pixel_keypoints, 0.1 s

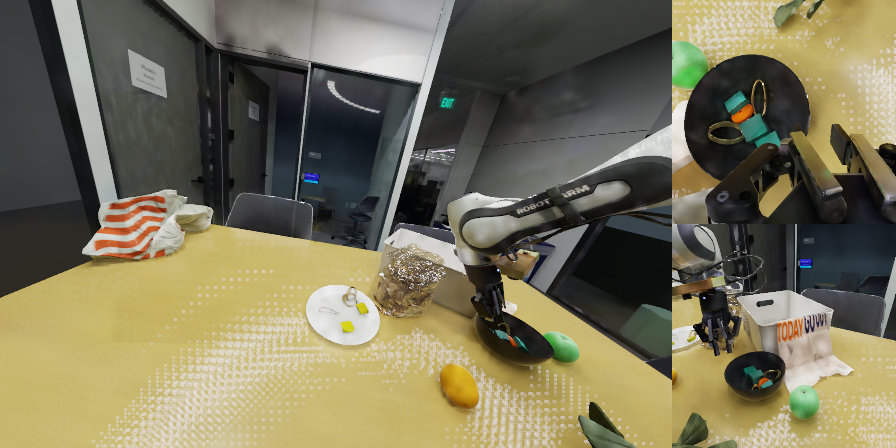R 431 262 507, 26 96 -1, -83 22 -52, 34. Camera 444, 17 -93 -32

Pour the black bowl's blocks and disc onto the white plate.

R650597499665654499658670499
